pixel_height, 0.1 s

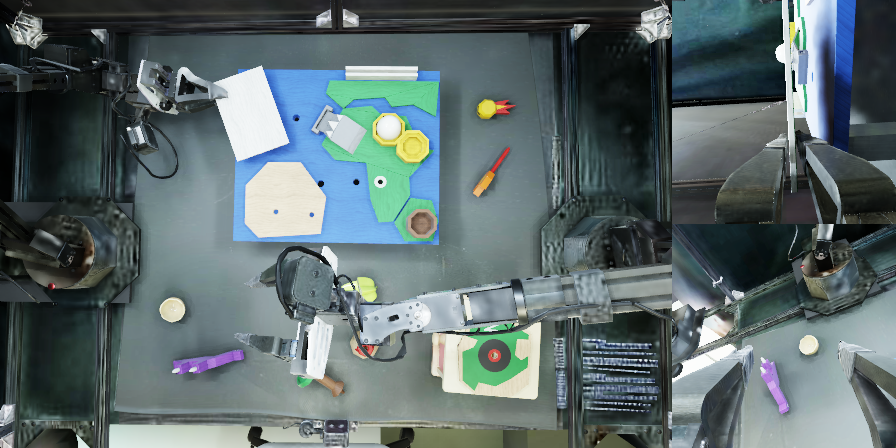R -122 585 -78, -95 31 -2, 10 39 92, 59. L -202 740 252, 98 -1 -20, 1 100 1, 3. Camera 861, -2 100 5, 100 2 0

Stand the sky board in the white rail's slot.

R250311276500500500500 L221093130500500500497
